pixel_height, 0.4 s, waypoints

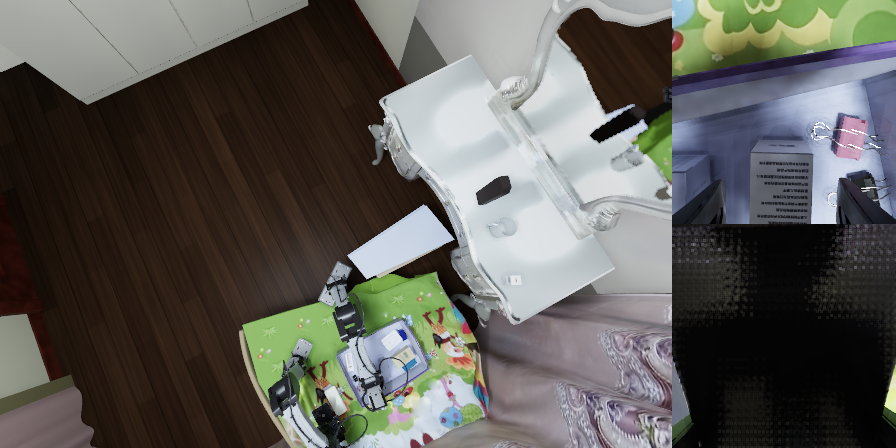R -31 1406 -555, -2 100 1, -87 -1 -50, 73. L 156 1497 -436, 12 93 -36, -96 2 -27, 55. Camera 1585, 0 98 18, 100 0 0

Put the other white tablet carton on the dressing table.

R328424178500500500497 L370379041505504504501
